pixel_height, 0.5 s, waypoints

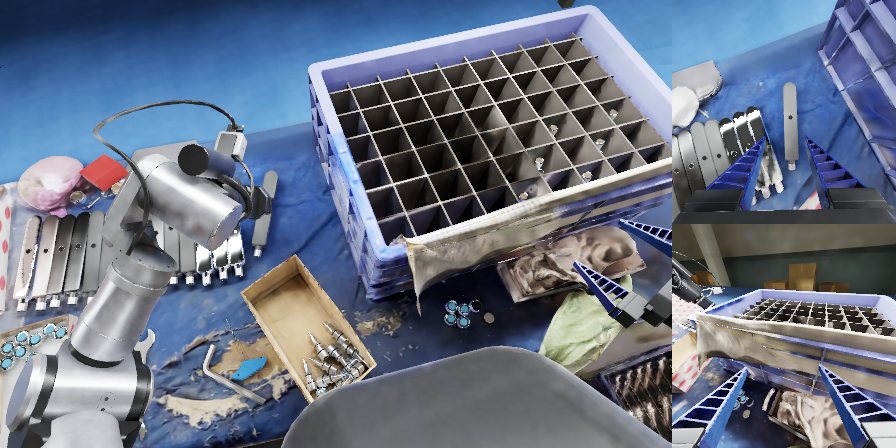R 386 510 210, -59 24 77, 79 -1 61, 103. L -165 639 351, 6 85 52, 99 0 -12, 58. Camera 744, 0 90 43, 100 0 0

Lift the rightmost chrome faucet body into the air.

L262206056498500500500
